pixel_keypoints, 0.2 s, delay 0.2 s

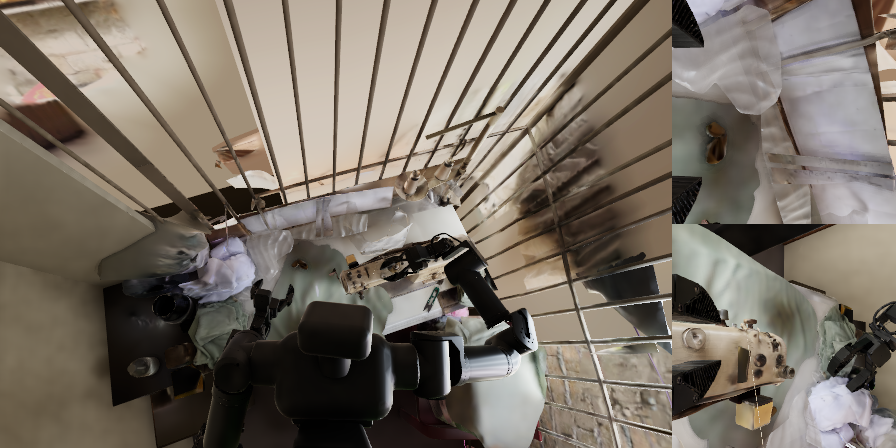R 186 184 1208, -76 45 47, -32 -89 33, 33. L -232 228 1272, 13 -55 82, 98 17 -3, 105. Camera 1454, 1 -35 -94

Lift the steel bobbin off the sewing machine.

R575557513551588510545564513
